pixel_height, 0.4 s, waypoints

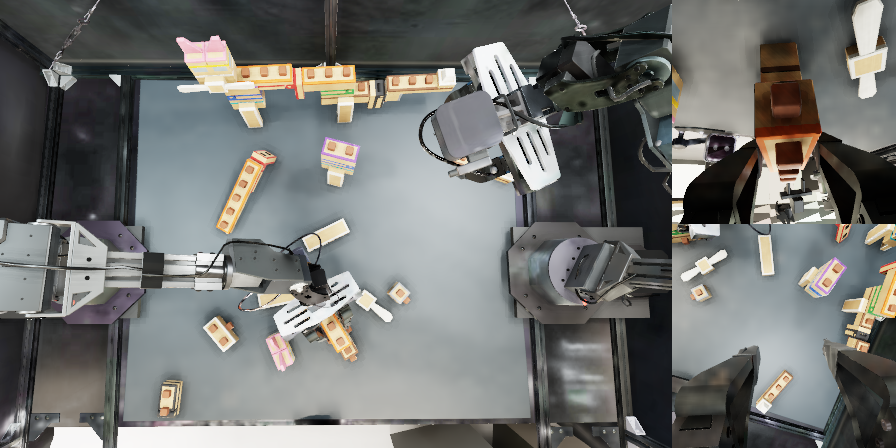R 150 476 145, -39 92 -7, -39 -9 92, 48. L 11 766 -110, 25 86 -44, 86 0 51, 33. Camera 850, 2 99 11, 100 -2 0

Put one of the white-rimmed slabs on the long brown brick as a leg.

R452151373500500500501 L334330083501501501517
